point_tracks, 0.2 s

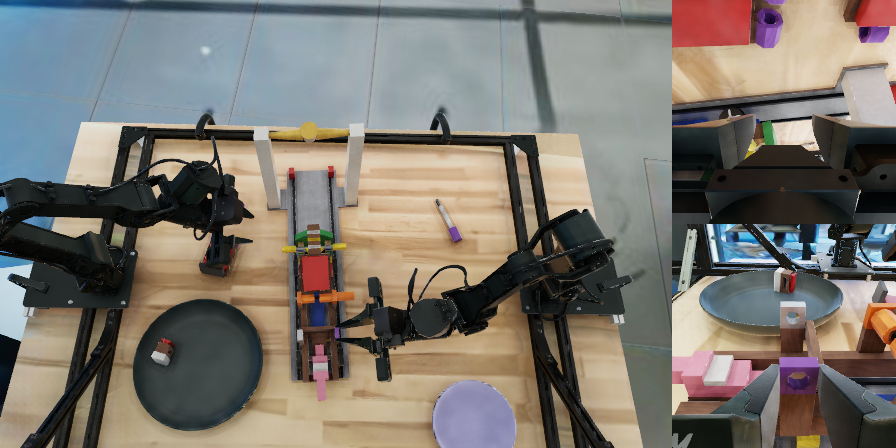R 12 205 939, -97 15 19, -6 -91 40, 20. L -185 10 1044, 67 23 71, -1 -95 32, 50. Camera 1037, 2 -40 -92
0: (406.2, 326.2, 0.916)
1: (343.2, 344.1, 0.931)
2: (341.8, 322.8, 0.947)
10: (197.8, 214.4, 0.960)
11: (248.4, 212.8, 1.056)
12: (246.7, 244.7, 1.033)

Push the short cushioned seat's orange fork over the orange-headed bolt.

0: (406.2, 326.3, 0.916)
1: (342.8, 338.7, 0.935)
2: (342.1, 328.0, 0.943)
10: (195.6, 209.0, 0.963)
11: (244.4, 208.9, 1.062)
12: (242.2, 241.2, 1.039)
